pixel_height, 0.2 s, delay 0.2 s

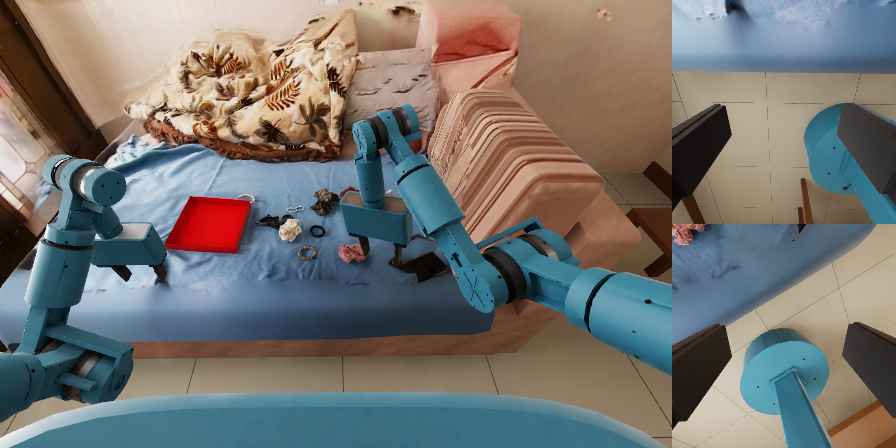R 115 591 452, 21 97 -9, 87 -23 -45, 72. L -429 622 409, -2 100 2, 100 2 3, 72. Base. Camera 859, 1 74 68, 100 -1 0

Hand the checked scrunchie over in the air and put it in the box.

R382253268500500500500 L144274237 B518509498
